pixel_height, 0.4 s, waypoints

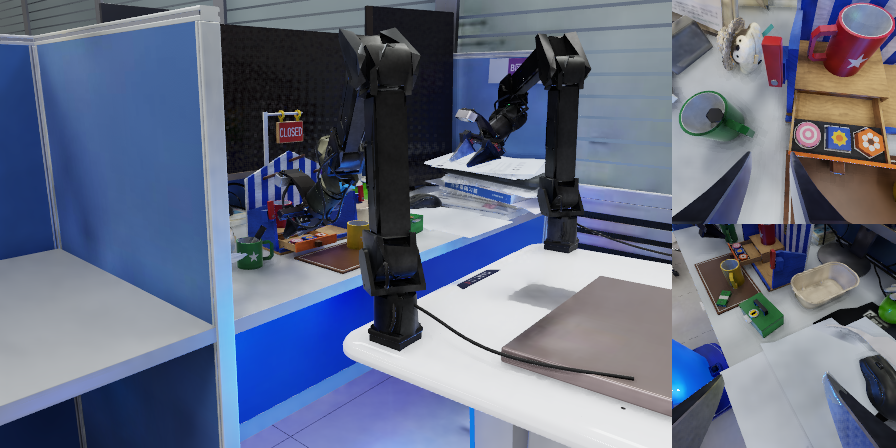R 321 197 1425, -76 62 -19, -25 -1 97, 87. L -86 301 1108, -55 71 44, 66 5 75, 34. Camera 365, 0 25 97, 100 0 0

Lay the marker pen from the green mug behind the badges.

R462161167500500500501 L285231073511547529499
